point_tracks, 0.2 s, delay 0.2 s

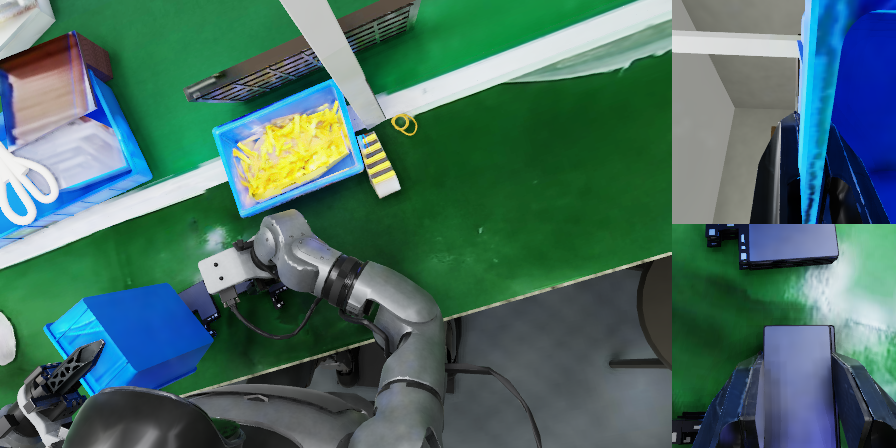R -135 81 891, -40 38 83, -40 -89 21, 35. L -275 143 684, 71 -69 -11, 25 10 96, 3. Camera 854, -22 -10 -97
0: (271.5, 250.7, 0.791)
1: (253.5, 294.5, 0.885)
2: (239.8, 261.2, 0.896)
10: (31.9, 414.8, 0.697)
11: (105.5, 345.8, 0.695)
12: (93.0, 347.8, 0.673)

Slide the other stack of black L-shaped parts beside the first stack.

0: (263.6, 249.4, 0.789)
1: (244.3, 290.7, 0.884)
2: (232.3, 261.6, 0.893)
10: (30.0, 416.4, 0.697)
11: (101.7, 346.1, 0.693)
12: (90.5, 347.7, 0.674)
